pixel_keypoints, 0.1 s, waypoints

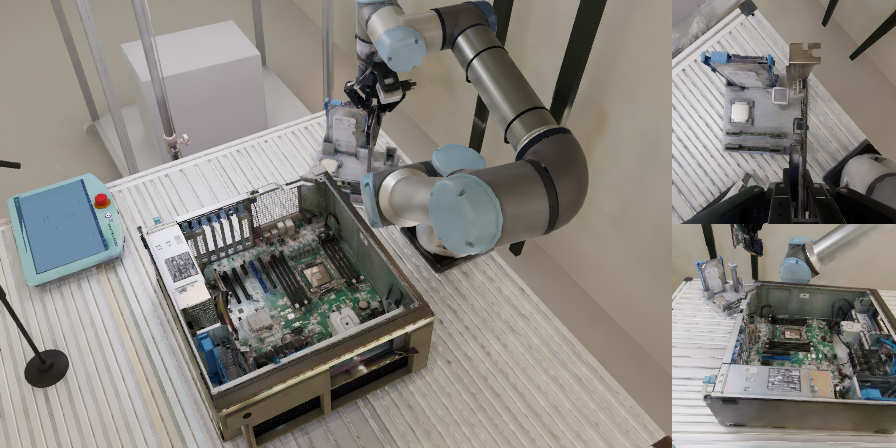R 85 -231 1434, 3 65 76, 98 13 -15, 15. Camera 1147, 0 -68 -73

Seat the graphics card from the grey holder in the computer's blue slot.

R530273496527340495535342497
